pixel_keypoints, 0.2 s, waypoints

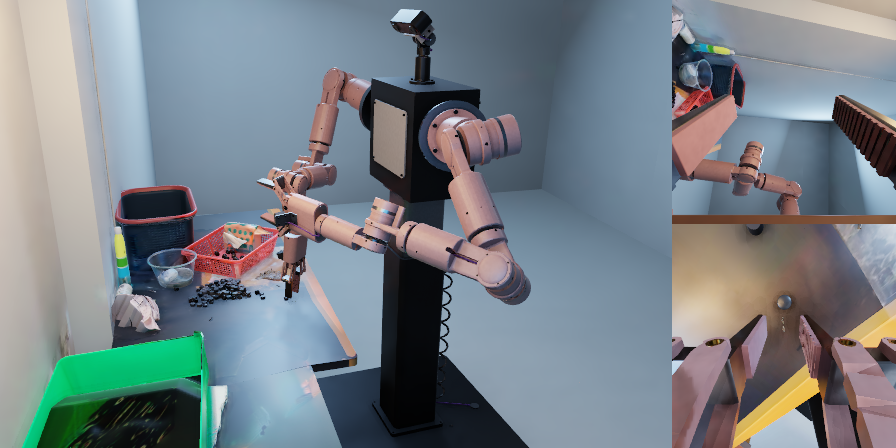R -130 194 1845, -10 92 39, 45 -31 84, 30. L -170 -59 1438, -74 -31 60, -3 -87 -49, 80. Base. Camera 852, 0 -94 -34

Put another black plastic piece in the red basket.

R456544503448605501458593505 L463485500424430499428492501 B500500500
